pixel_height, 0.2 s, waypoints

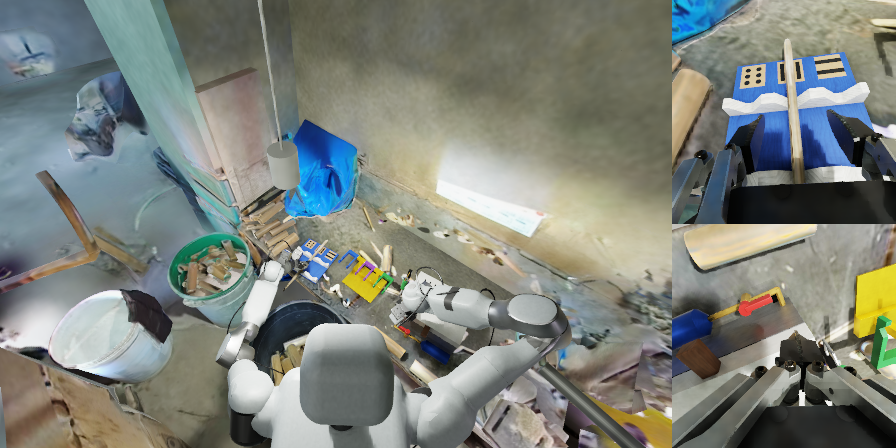R 297 1155 521, 6 96 28, -57 -20 80, 0. L -151 1242 864, 38 65 66, 84 7 -54, 57. Camera 1335, 1 74 67, 100 -1 0

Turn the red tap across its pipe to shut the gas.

R402321144501479479500 L305258095500500500499
